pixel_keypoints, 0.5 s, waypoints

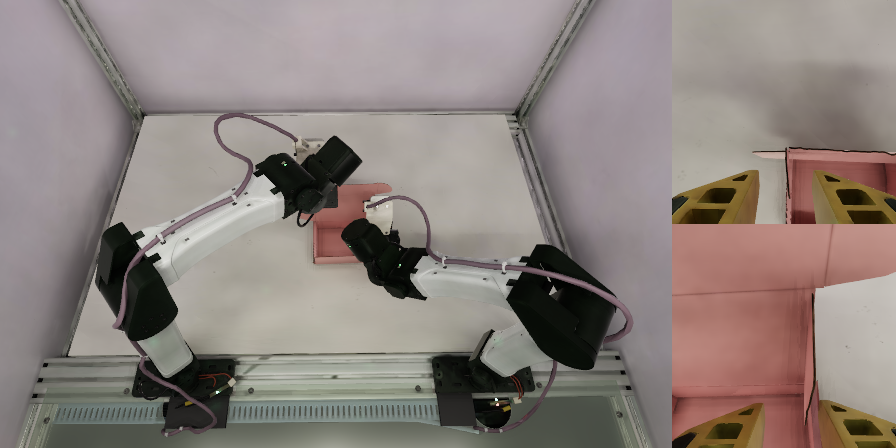R 77 -2 860, -5 -49 87, 100 -1 5, 26. L -52 -73 790, -5 -16 99, 100 -4 5, 25. Camera 852, 0 -49 -87

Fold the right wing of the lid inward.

R543550492527507496550506493 L473451481487444483462445484
